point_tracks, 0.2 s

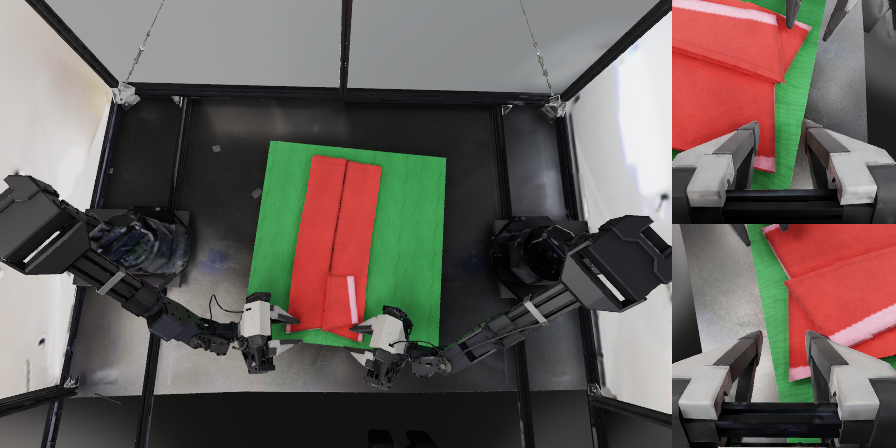R 32 240 824, -78 1 62, 30 -87 40, 32. L -84 225 828, 80 16 58, 12 90 -41, 32. Camera 962, 1 -23 -97
0: (402.3, 350.0, 0.750)
1: (347.6, 351.8, 0.814)
2: (354.7, 327.1, 0.835)
10: (242.6, 331.5, 0.758)
11: (297.1, 344.3, 0.817)
12: (295.1, 319.1, 0.839)

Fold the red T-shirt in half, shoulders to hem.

0: (398.9, 347.9, 0.768)
1: (345.8, 349.4, 0.833)
2: (352.9, 325.1, 0.853)
10: (244.5, 330.1, 0.777)
11: (297.1, 343.0, 0.837)
12: (295.3, 317.8, 0.858)
